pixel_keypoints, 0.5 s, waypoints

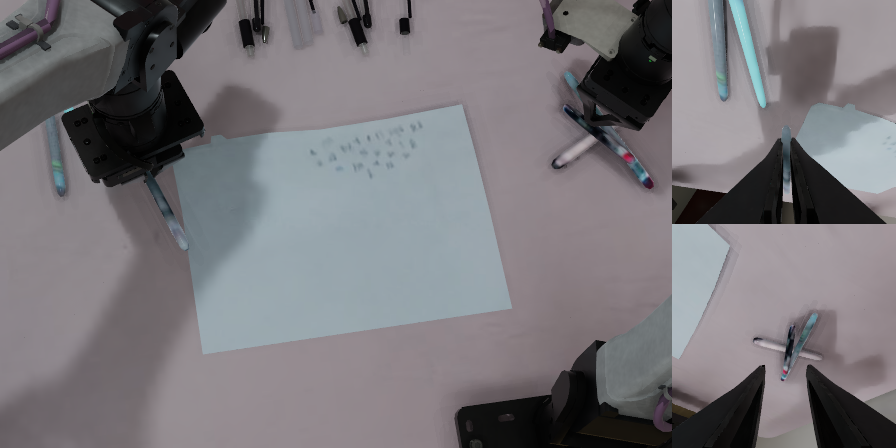R 264 -121 876, -11 29 95, 57 -76 30, 41. L -175 -51 825, -8 38 92, 87 -43 25, 6. Camera 851, 12 -27 -95

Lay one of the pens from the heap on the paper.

R798211532745327531766289522 L391385483403457487382466490
